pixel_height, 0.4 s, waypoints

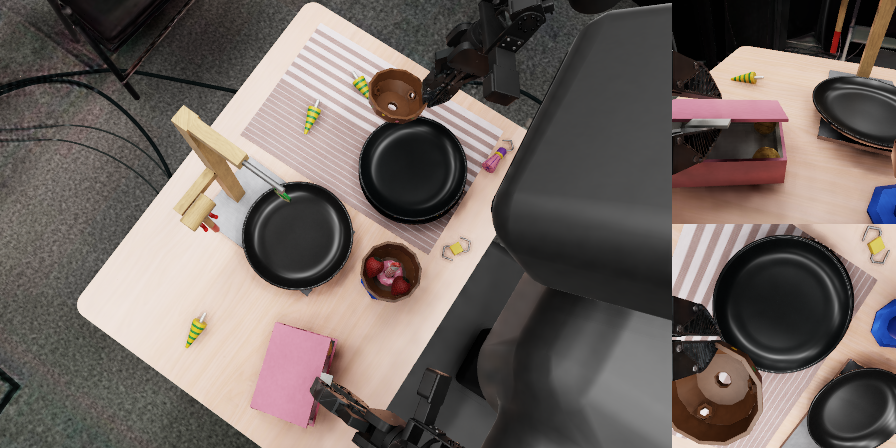R 159 896 417, -37 91 -18, -93 -36 10, 5. L -20 948 -78, -68 58 45, 58 80 -16, 28. Camera 1058, 0 98 21, 100 0 0

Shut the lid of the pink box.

R427097162500500500495 L331388079503500510501
